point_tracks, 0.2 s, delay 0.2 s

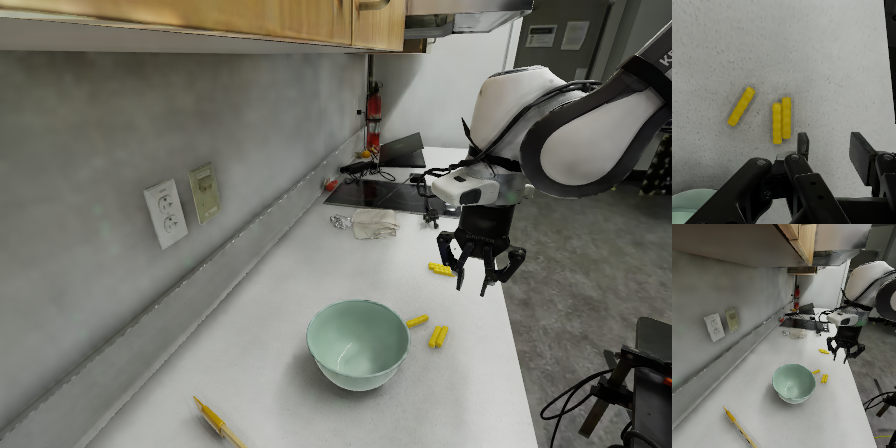R 239 110 579, 1 90 44, 86 22 -47, 32. Camera 484, -1 -89 -45
0: (484.3, 225.3, 0.526)
1: (456.3, 282.0, 0.591)
2: (487.4, 291.1, 0.567)

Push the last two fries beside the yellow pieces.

done
